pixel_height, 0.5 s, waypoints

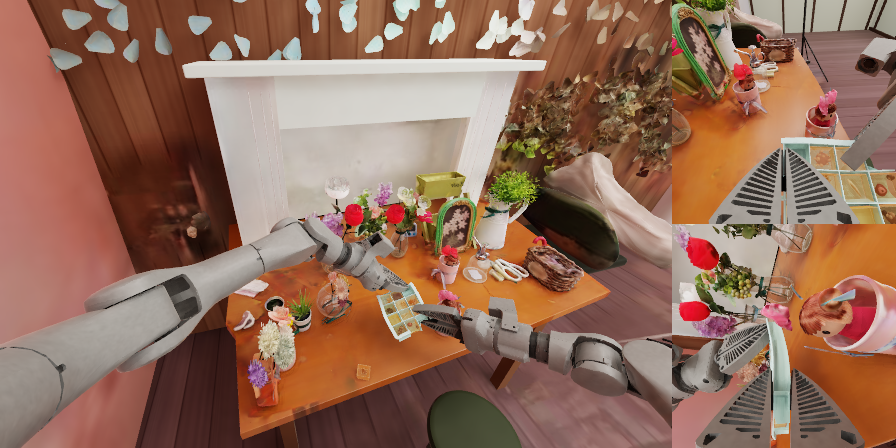R 218 579 469, -74 33 58, 35 93 -9, 24. L 192 568 555, 74 64 19, 22 3 -97, 2. Base. Camera 681, 0 54 84, 100 0 0

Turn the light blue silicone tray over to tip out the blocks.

R420314102500500500476 L403286113500500500516 B500500501
